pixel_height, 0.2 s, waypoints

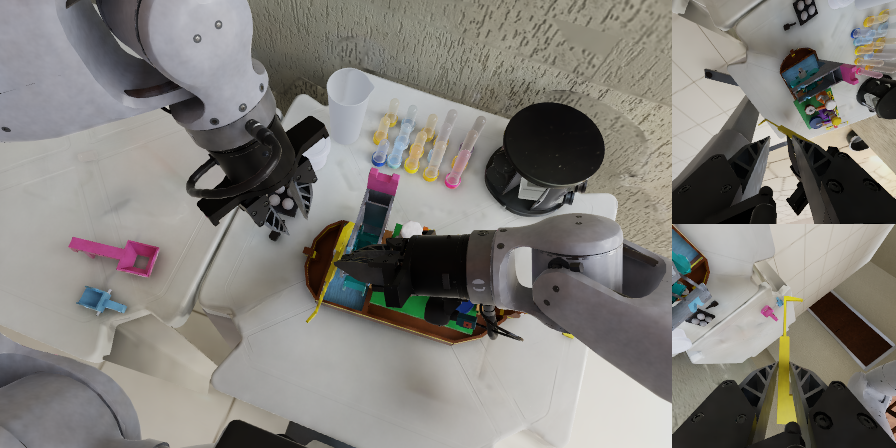R 11 531 177, -89 43 18, -43 -60 -68, 11. L -42 469 199, 25 94 -23, 74 -4 67, 26. Camera 897, 0 92 39, 100 0 0

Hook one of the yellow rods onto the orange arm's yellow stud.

R342266347512486496489 L302229424504517509499
